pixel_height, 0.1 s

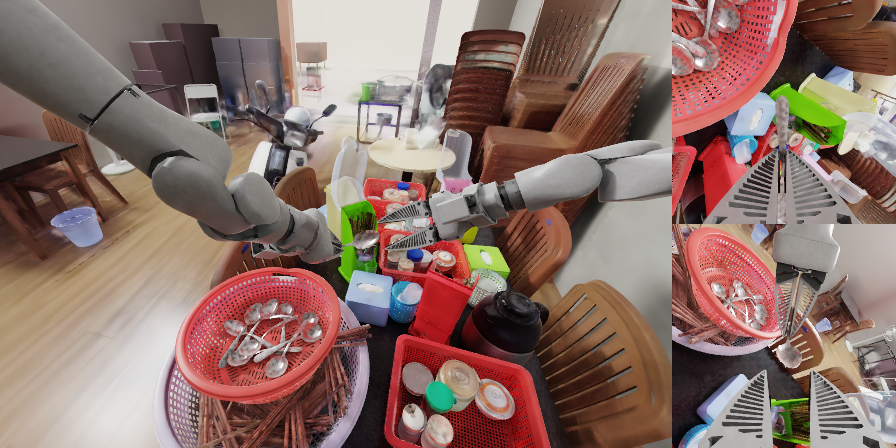R 125 387 500, -76 58 30, -26 -69 67, 53. L 6 423 491, 40 70 59, -24 -54 81, 7. Base. Camera 746, 0 58 81, 100 -1 0

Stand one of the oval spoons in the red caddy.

R389234361498502502502 L339247324502503500493 B500500500
